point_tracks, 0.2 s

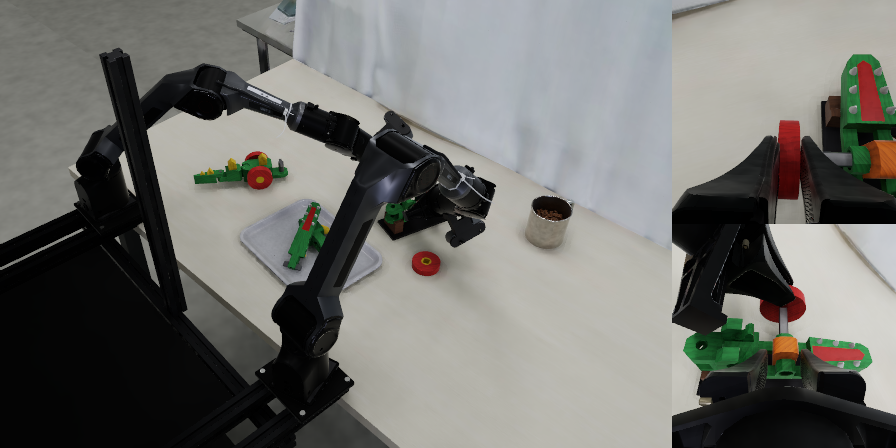R 189 -48 1385, -25 -2 97, 89 -40 22, 31. L 147 -106 1430, 62 30 73, 47 61 -64, 14. Camera 967, 0 -74 -68
0: (452.2, 199.9, 1.269)
1: (417.3, 205.6, 1.379)
2: (438.5, 196.0, 1.391)
10: (372.6, 152.8, 1.343)
11: (409.6, 178.4, 1.419)
12: (401.1, 169.5, 1.441)

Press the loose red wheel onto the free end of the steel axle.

0: (456.9, 200.9, 1.246)
1: (420.9, 206.5, 1.356)
2: (442.0, 197.4, 1.367)
10: (375.3, 155.4, 1.337)
11: (411.0, 179.1, 1.417)
12: (406.0, 173.8, 1.430)
